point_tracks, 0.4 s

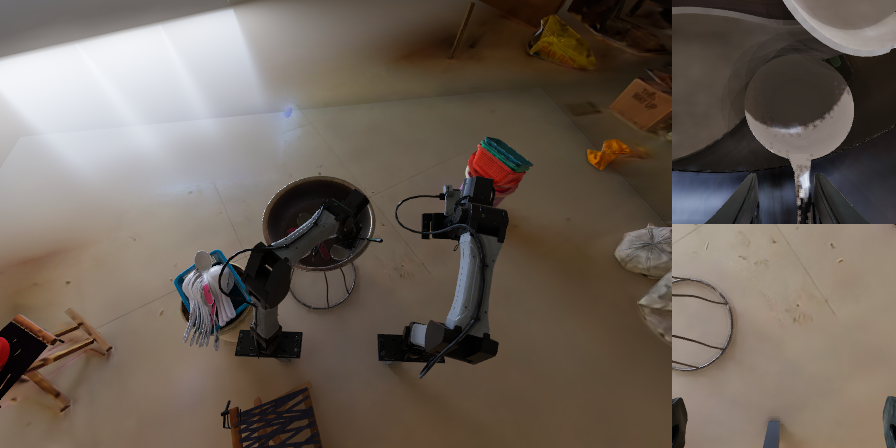R 298 13 779, 2 8 100, 100 3 -2, 98. L 57 57 948, 24 36 90, 35 -90 27, 27. Camera 1352, 0 -52 -85
0: (459.6, 225.5, 0.659)
1: (420.4, 228.0, 0.780)
2: (462.5, 229.4, 0.778)
10: (345.0, 228.7, 0.840)
11: (354.7, 234.4, 0.954)
12: (350.2, 247.0, 0.942)

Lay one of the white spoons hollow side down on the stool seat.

10: (335.5, 220.6, 0.805)
11: (350.3, 225.8, 0.919)
12: (339.2, 242.8, 0.907)
